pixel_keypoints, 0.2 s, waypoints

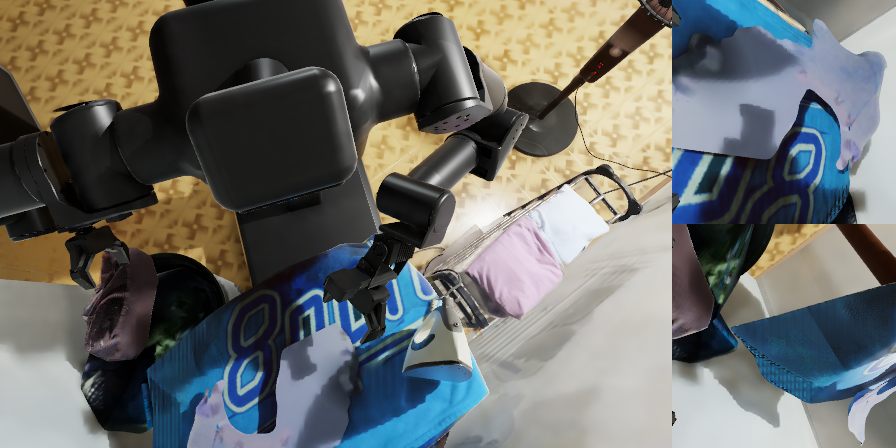R -517 129 936, 29 91 30, -21 37 -90, 103. L 13 206 828, -43 78 45, -64 -61 46, 107. Camera 938, 0 -20 -98

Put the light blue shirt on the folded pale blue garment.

R254501522297552524258591520 L527598500480627500520695500
